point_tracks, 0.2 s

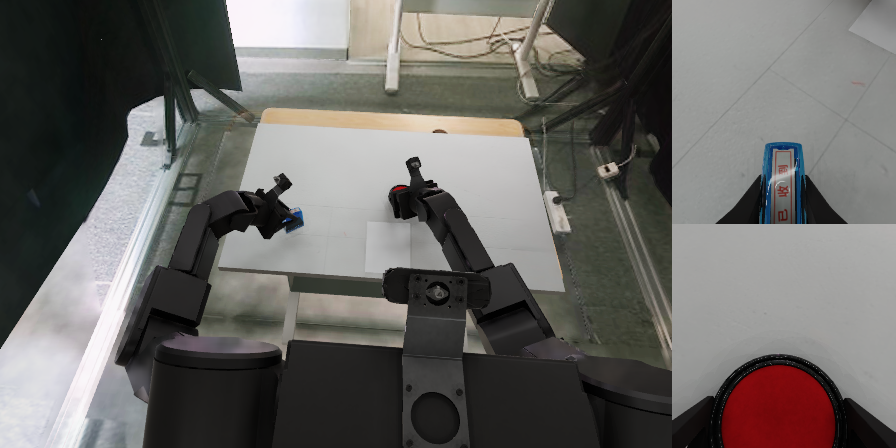R 171 -74 1104, -29 -23 93, 93 -29 22, 67. L -106 -17 1024, 63 7 77, 53 69 -49, 18. Camera 886, 0 -58 -81
0: (426.4, 203.8, 0.993)
1: (387.9, 199.7, 1.095)
2: (418.6, 190.1, 1.114)
10: (250.9, 212.2, 0.931)
11: (294.9, 222.3, 1.015)
12: (287.1, 211.1, 1.034)

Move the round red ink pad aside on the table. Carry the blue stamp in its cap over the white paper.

0: (444.0, 205.0, 0.987)
1: (408.9, 199.5, 1.091)
2: (424.9, 193.5, 1.103)
10: (269.1, 210.5, 0.924)
11: (310.1, 216.3, 1.012)
12: (305.6, 210.6, 1.022)
